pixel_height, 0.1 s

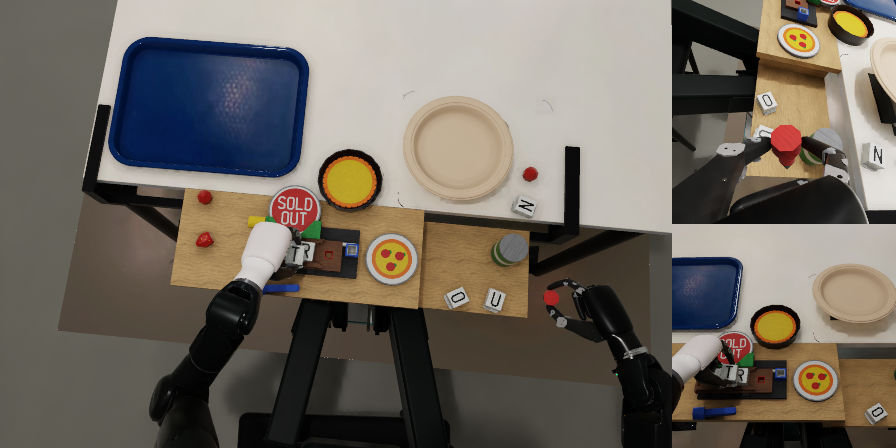R 394 1114 108, -69 68 24, 8 -27 96, 26, tips 0 102 182, 1 142 180, -8 100 123, -30 101 120, -51 110 120. L -80 1152 195, 49 87 0, 12 -7 99, 36, tips 12 104 185, 12 155 185, 14 106 127, 37 110 123, 59 116 121. Camera 1233, 0 98 22, 100 0 0

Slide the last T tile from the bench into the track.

R550298119500500500484t500499500i500500500r500500500 L311254081500500499485i500500500r500500500
